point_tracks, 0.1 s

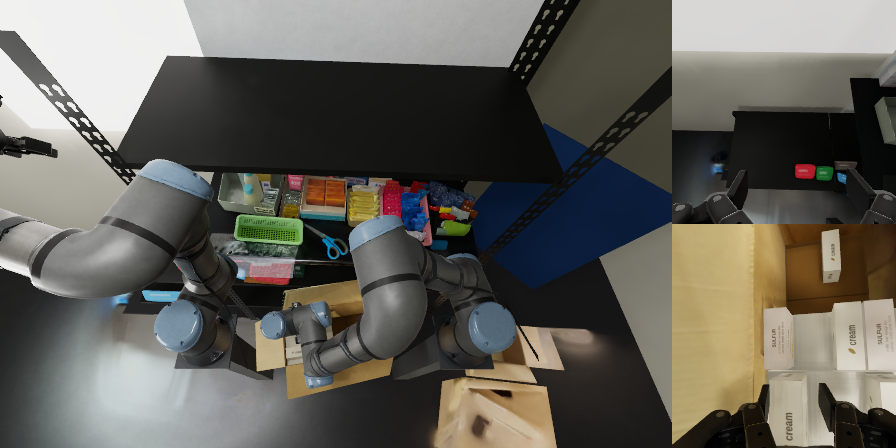R -117 367 1156, 19 27 94, 14 95 -29, 48. L -758 -178 786, -1 3 100, 100 1 1, 88. Camera 1015, 2 -51 -86
0: (294.6, 322.9, 1.042)
1: (303.9, 312.4, 1.166)
2: (305.9, 331.2, 1.146)
10: (-13.7, 139.7, 0.666)
11: (60.4, 154.3, 0.787)
12: (17.7, 153.8, 0.786)

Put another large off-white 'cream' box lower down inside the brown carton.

0: (284.1, 323.9, 1.041)
1: (294.2, 312.5, 1.164)
2: (296.2, 331.4, 1.146)
